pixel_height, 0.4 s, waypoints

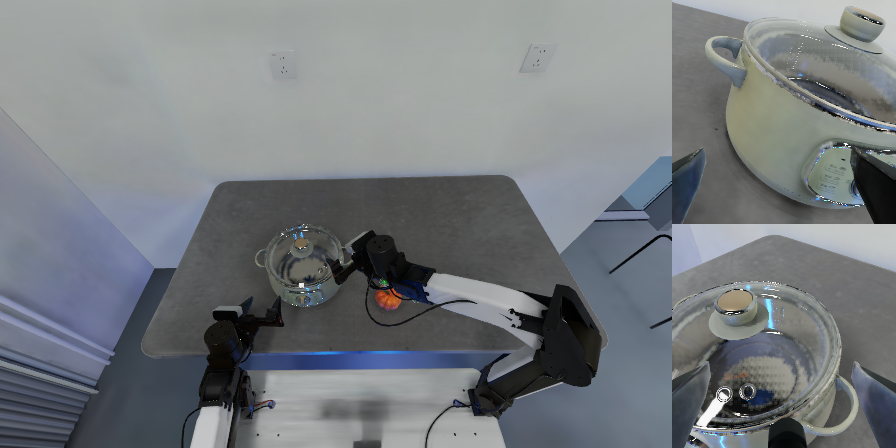R -5 620 444, -63 42 65, 74 7 67, 87. L -222 717 353, 24 29 93, 95 -29 -15, 87. Camera 838, -2 75 66, 100 3 0

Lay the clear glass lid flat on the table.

R317247221498482487500 L265300121
